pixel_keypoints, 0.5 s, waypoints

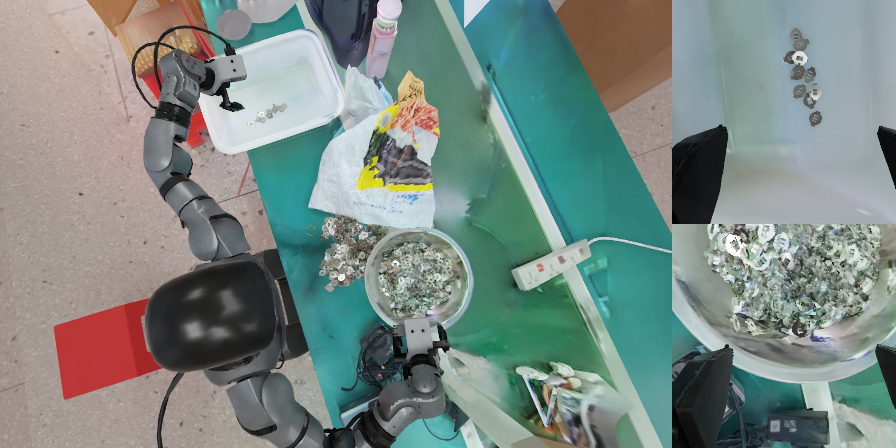R 186 235 702, 16 -36 92, 96 -14 -23, 79. L -248 -332 776, 36 -13 92, 26 96 4, 79. Camera 875, 0 -18 -98

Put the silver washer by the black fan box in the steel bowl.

R586720498557660498604654500 L365281500408333500396272499
